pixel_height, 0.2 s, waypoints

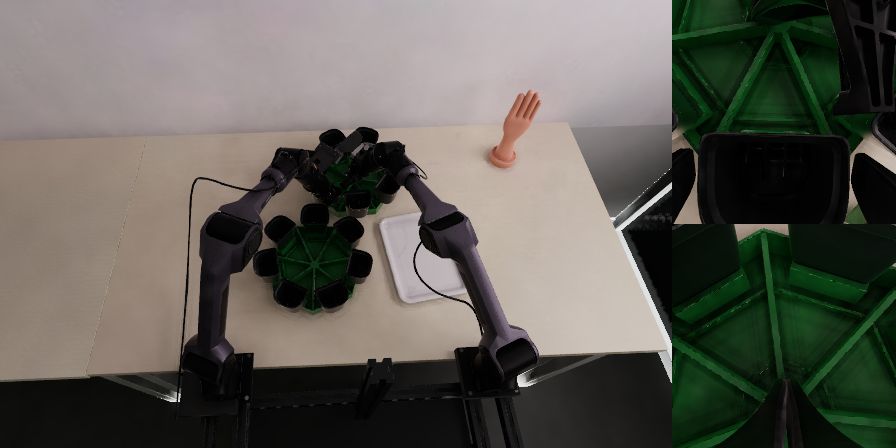R 38 965 737, -41 85 35, 65 0 76, 0. L -39 926 654, 29 91 28, 69 0 -73, 96. Camera 1010, -1 86 50, 100 1 0

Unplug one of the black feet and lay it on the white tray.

R350176029499502500500 L324189083500500500498
